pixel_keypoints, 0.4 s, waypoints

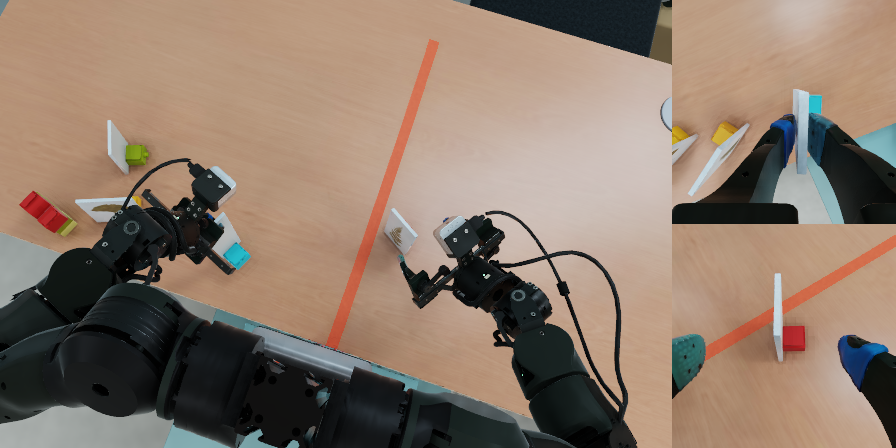R 138 29 939, -53 -44 72, 78 -59 21, 87. L -180 5 912, 27 -6 96, 74 65 -17, 5. Camera 1050, 0 -27 -96

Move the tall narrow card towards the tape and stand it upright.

R644586497561557495615492496 L379494540423498534415483534
